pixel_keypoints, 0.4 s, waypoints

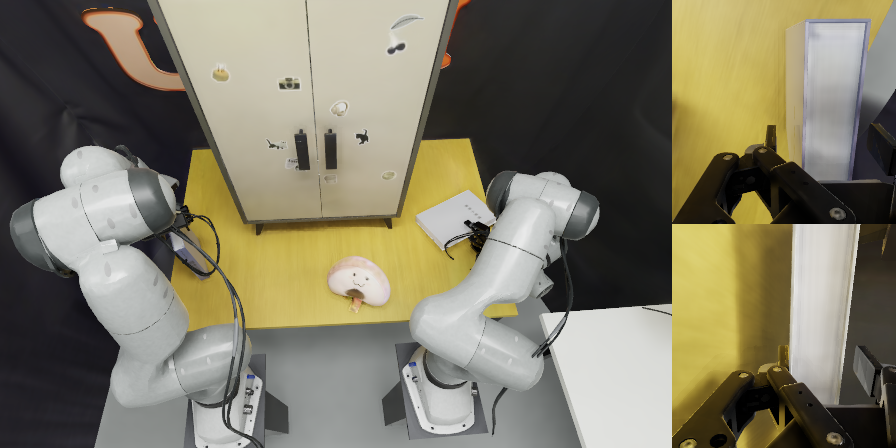R 476 15 1425, -46 -56 69, -17 -71 -68, 54. L -505 26 1242, 1 50 87, -92 35 -19, 72. Camera 1313, -1 -49 -87

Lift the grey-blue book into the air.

R652525493629524507626487507 L327483500336515505346510496
